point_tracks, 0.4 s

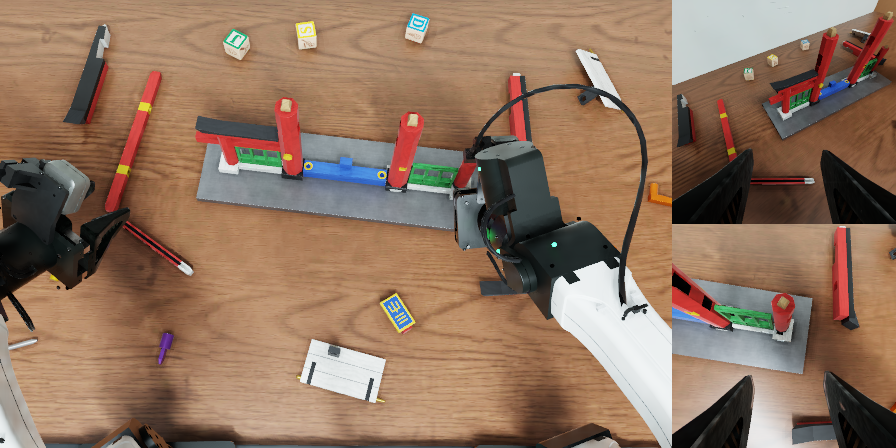R 190 -30 811, -1 -28 96, 100 -10 -1, 53. L -263 -23 710, 51 -49 71, 80 57 -18, 54. Camera 885, 1 -33 -94
0: (509.7, 227.3, 0.696)
1: (455.5, 203.4, 0.811)
2: (512.0, 197.8, 0.810)
10: (9.5, 260.2, 0.625)
11: (127.0, 222.4, 0.703)
12: (78.9, 185.4, 0.717)

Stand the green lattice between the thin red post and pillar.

0: (516.3, 193.6, 0.684)
1: (455.1, 190.0, 0.801)
2: (511.3, 180.2, 0.804)
10: (9.7, 260.4, 0.625)
11: (127.1, 222.6, 0.703)
12: (79.2, 185.6, 0.717)
